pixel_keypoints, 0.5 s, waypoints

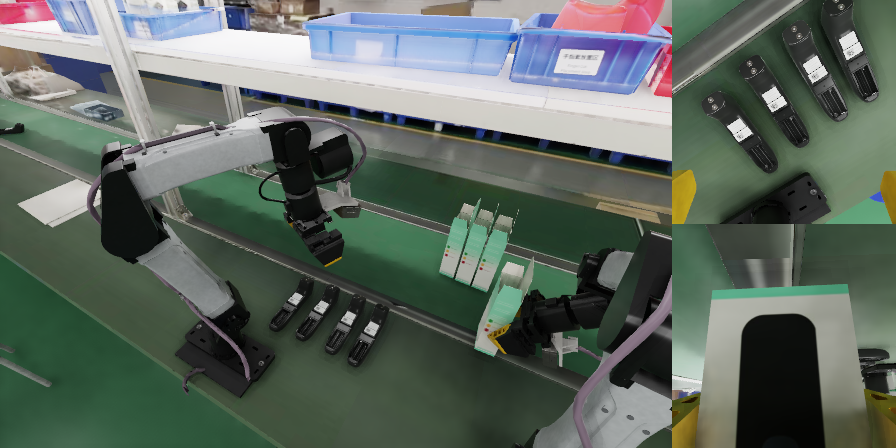R 321 199 649, -62 36 70, -49 52 -70, 66. L -36 45 644, 19 79 59, 47 45 -76, 93. Camera 636, 0 -80 -61

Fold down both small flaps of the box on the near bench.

R715667429650654440642703442 L486460463514567446495514472
